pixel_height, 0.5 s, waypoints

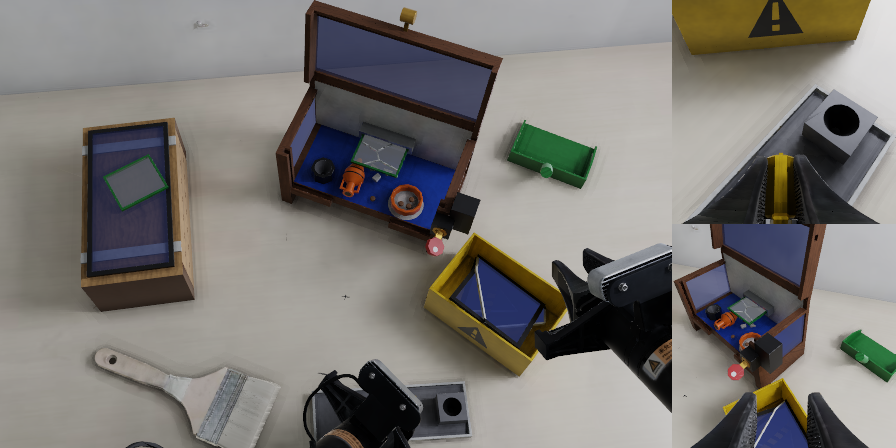R 233 676 289, -32 48 82, 93 0 36, 27. L 85 914 212, 56 64 53, 69 1 -73, 15. Camera 950, 0 89 45, 100 0 0

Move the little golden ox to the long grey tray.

R577269273500500500501 L406406034499500501518
